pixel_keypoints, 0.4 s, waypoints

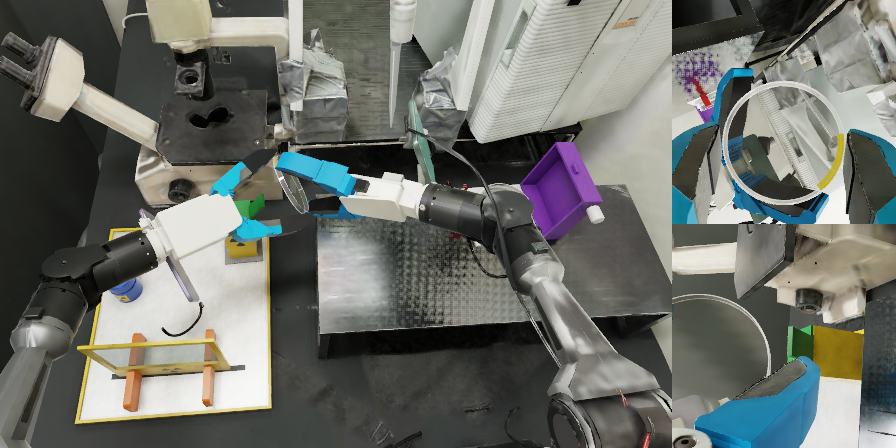R -65 -60 729, -86 -20 47, 34 46 82, 114. L -75 -59 725, 77 -39 51, -46 -89 1, 97. Camera 856, 6 -51 -86

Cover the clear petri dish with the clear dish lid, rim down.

R526457492441400495472464487 L384487500436396500468491500
